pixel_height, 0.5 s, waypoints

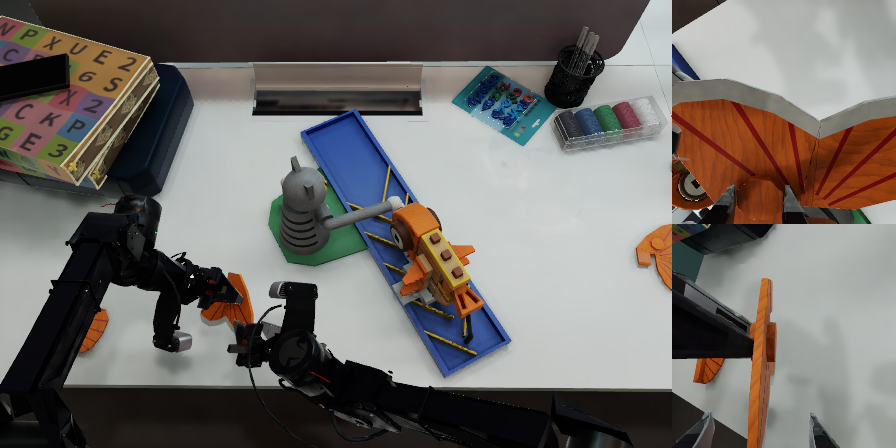R -141 810 255, -65 48 59, 69 69 21, 45. L -177 808 303, 66 75 -2, -70 63 34, 22. Camera 938, -2 88 47, 100 2 0

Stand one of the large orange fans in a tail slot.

R242322116501503500482 L231297130500500500478
